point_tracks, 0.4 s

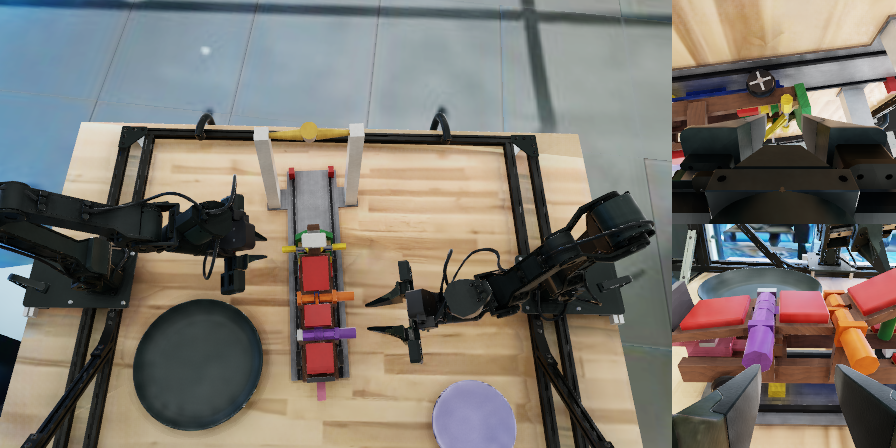R 69 175 941, -97 15 19, -7 -92 39, 39. L -149 48 993, 69 14 71, -6 -96 26, 31. Camera 1037, 2 -40 -92
0: (437.1, 309.3, 0.918)
1: (374.3, 332.6, 0.930)
2: (371.3, 301.3, 0.953)
10: (207.9, 240.9, 0.908)
11: (260.5, 235.7, 1.000)
12: (261.0, 260.7, 0.987)

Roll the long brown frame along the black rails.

0: (435.1, 314.8, 0.913)
1: (371.9, 338.2, 0.924)
2: (369.0, 306.9, 0.948)
10: (205.2, 240.7, 0.906)
11: (258.0, 235.3, 0.997)
12: (258.6, 260.5, 0.984)
